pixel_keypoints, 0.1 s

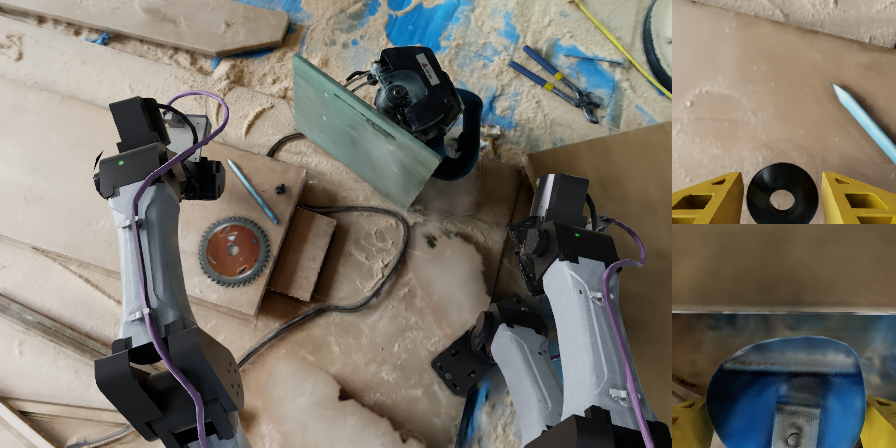R 345 56 738, 36 12 92, 26 94 -23, 68. L -230 -79 739, 3 -11 99, 100 5 -3, 35. Camera 770, -1 -27 -96

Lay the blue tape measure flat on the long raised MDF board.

R708538480695513482713583480 L336423478380422481351420481
